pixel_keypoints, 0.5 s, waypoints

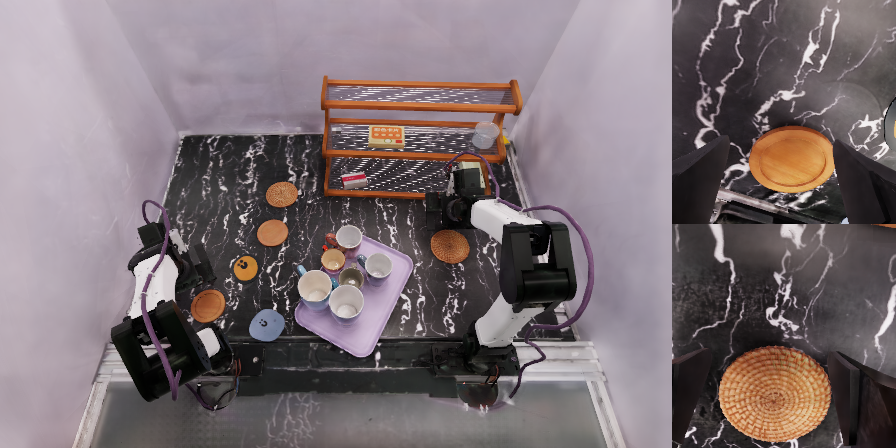R 316 -3 1053, 1 -2 100, 100 -3 -1, 90. L -373 164 967, -12 24 96, 89 -41 22, 86. Camera 942, -3 -52 -85

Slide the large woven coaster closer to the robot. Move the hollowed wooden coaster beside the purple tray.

R623500510590499509627497509 L351590497381583496345607499
